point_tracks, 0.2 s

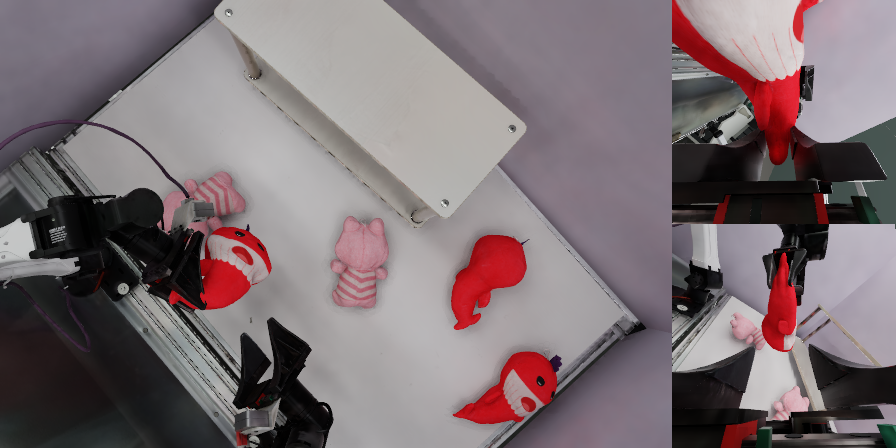R -136 192 924, -65 -75 -14, 63 -42 -66, 84. L -229 125 874, 67 59 46, 68 -24 -69, 32. Camera 1191, 0 -6 -100
0: (303.2, 384.2, 0.941)
1: (242.0, 343.5, 0.958)
2: (274.0, 326.5, 0.889)
10: (134.0, 260.0, 0.819)
11: (204.0, 298.4, 0.856)
12: (187.9, 302.9, 0.892)

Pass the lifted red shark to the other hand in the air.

0: (300.8, 378.8, 0.935)
1: (240.2, 336.3, 0.951)
2: (273.4, 320.1, 0.882)
10: (133.3, 264.6, 0.811)
11: (198.4, 307.5, 0.851)
12: (192.7, 309.4, 0.865)
